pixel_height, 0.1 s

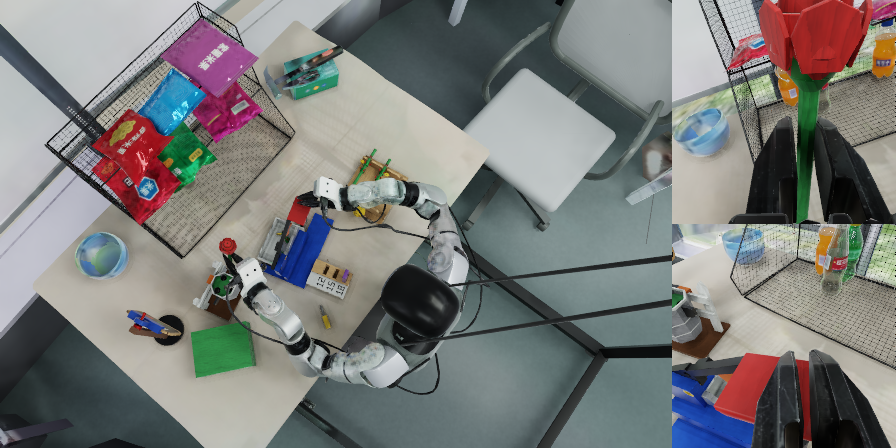R -84 1115 392, -94 33 4, 4 1 100, 7. L -253 1079 242, -65 10 75, 75 24 62, 9. Camera 1331, 0 96 28, 100 0 0

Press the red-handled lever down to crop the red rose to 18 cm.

R302201216 L219256250502488495491
